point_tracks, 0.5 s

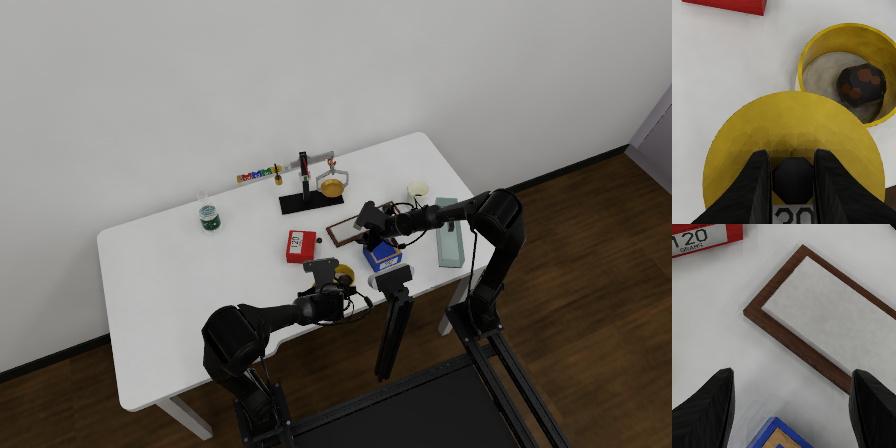R 82 30 1311, -50 16 85, 46 -78 41, 48. L -27 169 1169, -7 -1 100, 99 -11 7, 18. Camera 1181, 0 -58 -81
0: (388.3, 228.1, 1.209)
1: (358.7, 243.3, 1.297)
2: (368.8, 225.1, 1.325)
10: (328.0, 296.3, 1.049)
11: (332.8, 287.6, 1.170)
12: (318.6, 289.4, 1.167)

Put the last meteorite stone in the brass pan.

0: (403.5, 224.5, 1.233)
1: (371.8, 228.1, 1.328)
2: (386.6, 214.0, 1.348)
10: (343.0, 274.7, 1.110)
11: (343.9, 268.7, 1.231)
12: (335.3, 269.6, 1.229)
